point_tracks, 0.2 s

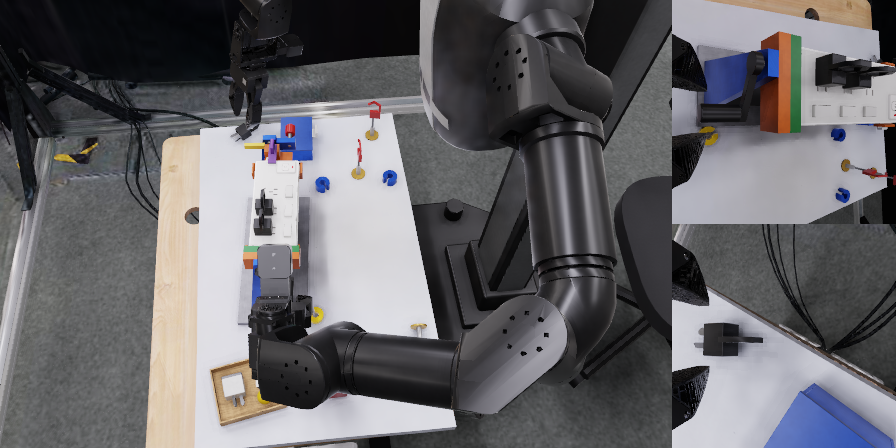R -230 -257 1514, -21 64 74, 57 70 -43, 50. L -85 130 1056, 0 -14 99, 100 0 0, 34. Camera 1192, 0 -53 -85
0: (248.2, 80.5, 1.425)
1: (235.9, 111.1, 1.529)
2: (250.3, 128.8, 1.498)
10: (280.1, 320.0, 0.937)
11: (302.0, 299.6, 1.056)
12: (270.7, 299.7, 1.056)

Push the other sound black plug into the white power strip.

0: (248.6, 88.8, 1.445)
1: (236.7, 118.6, 1.549)
2: (250.9, 136.4, 1.517)
10: (280.1, 319.8, 0.937)
11: (302.2, 299.5, 1.056)
12: (270.5, 299.6, 1.056)
